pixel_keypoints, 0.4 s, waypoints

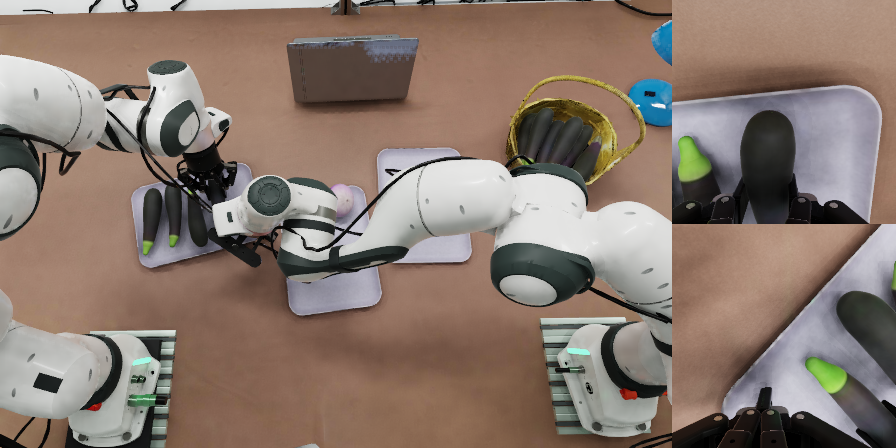R -211 13 1061, -30 17 94, -82 -54 -16, 0. L -292 -74 1080, 4 59 80, 99 -14 6, 35. Camera 1025, 0 -32 -95

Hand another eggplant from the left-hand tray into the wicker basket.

R421497508418514507411507507 L366402488385453489376454491
